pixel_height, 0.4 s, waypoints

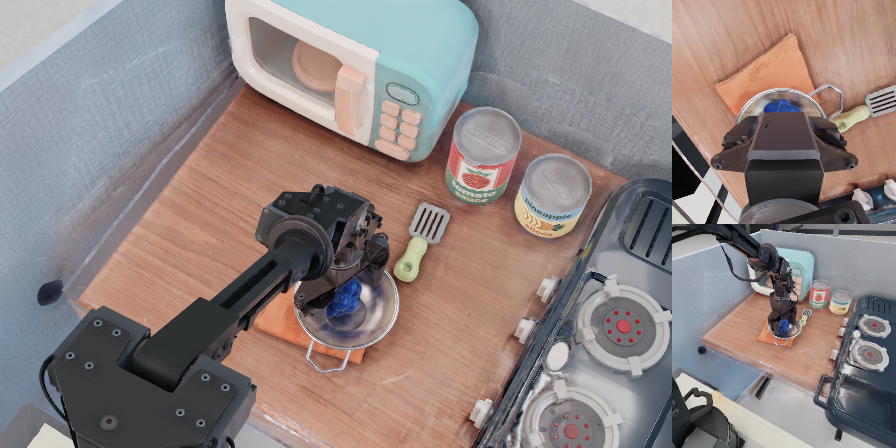R 6 806 333, 2 100 2, 79 -3 61, 56. Camera 846, 0 89 45, 100 0 0

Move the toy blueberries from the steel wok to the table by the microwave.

R341295033499501500464
